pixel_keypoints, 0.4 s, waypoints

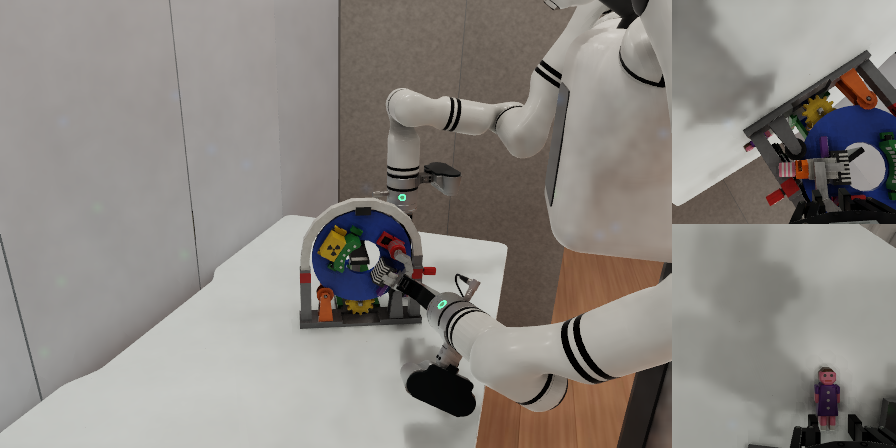R 125 104 1028, 0 93 36, 21 35 -91, 32. L 122 96 832, -19 -16 97, -86 -46 -24, 20. Camera 515, 0 -93 -37

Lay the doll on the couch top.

R566512509559588506566604511 L605625500567583501585597499
